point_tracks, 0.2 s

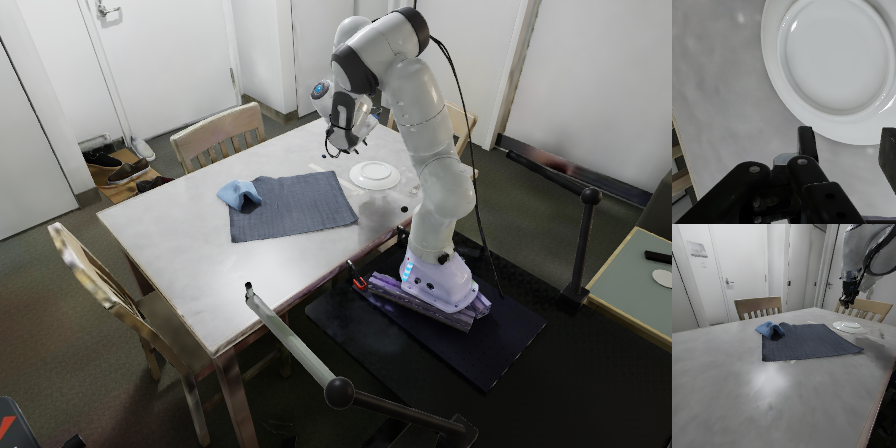R 87 -277 1594, 40 34 85, -71 71 5, 39. Camera 978, 0 -76 -65
0: (347.7, 129.7, 1.492)
1: (366.0, 141.2, 1.593)
2: (354.4, 153.0, 1.596)

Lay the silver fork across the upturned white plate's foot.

0: (362.0, 109.1, 1.474)
1: (378.2, 126.0, 1.574)
2: (363.1, 133.7, 1.581)
